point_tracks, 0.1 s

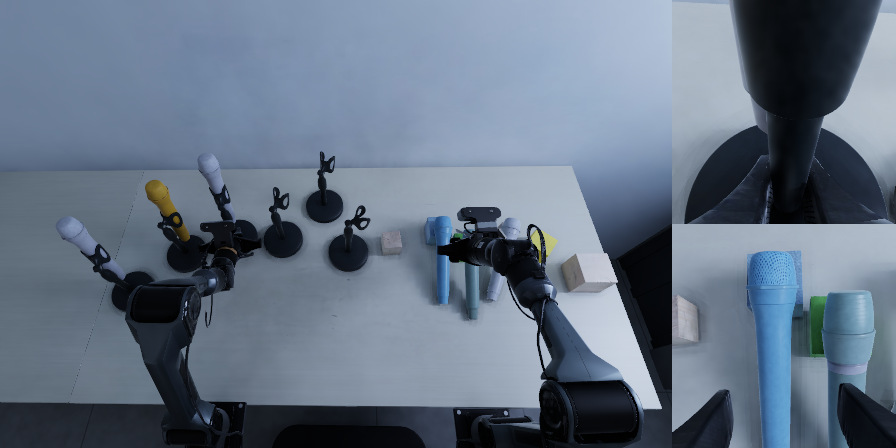R 299 56 868, -6 1 100, 100 2 6, 59. L -284 24 1040, -6 -47 88, 100 -8 3, 16. Camera 967, -3 -48 -87
0: (487.2, 251.2, 0.749)
1: (446.8, 247.5, 0.866)
2: (479.9, 248.1, 0.871)
10: (226.5, 255.8, 0.934)
11: (241.4, 231.9, 1.040)
12: (228.6, 232.9, 1.039)

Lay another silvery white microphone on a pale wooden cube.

0: (471.8, 259.3, 0.740)
1: (429.8, 249.5, 0.853)
2: (462.5, 248.9, 0.864)
10: (220.5, 249.5, 0.888)
11: (234.8, 220.4, 0.985)
12: (227.4, 220.7, 0.986)
